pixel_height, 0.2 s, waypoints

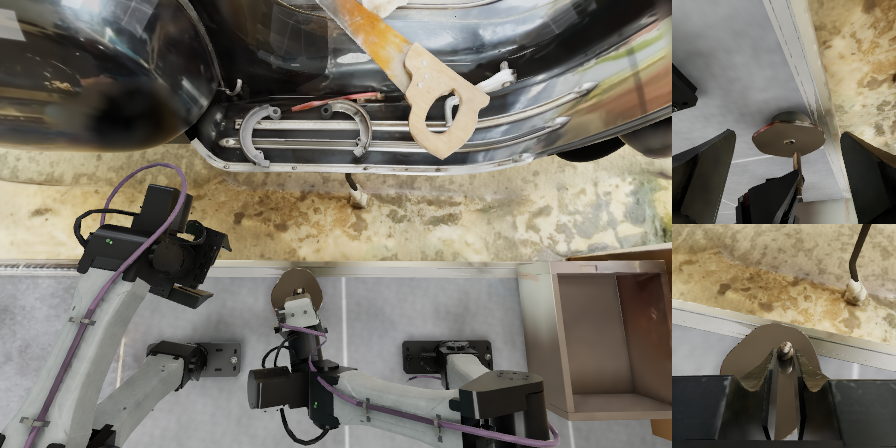R -47 717 -6, -18 36 92, 98 -4 20, 12. L -211 688 39, 0 100 0, 34 0 94, 87. Camera 824, 4 98 19, 100 -4 0

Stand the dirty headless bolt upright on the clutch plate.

R295295107504499504488 L215271136500500500501
